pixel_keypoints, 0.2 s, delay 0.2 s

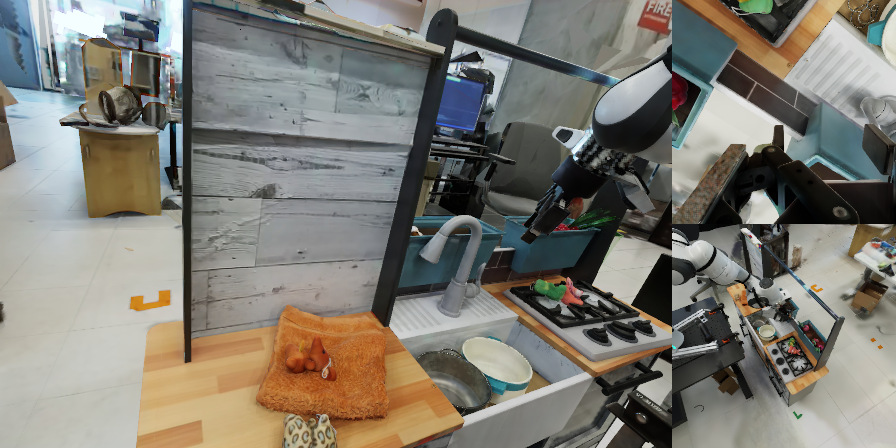R 402 17 681, -31 74 60, -53 39 -75, 66. Camera 497, 16 -92 -37

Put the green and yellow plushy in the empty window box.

R759474515716526510718556515
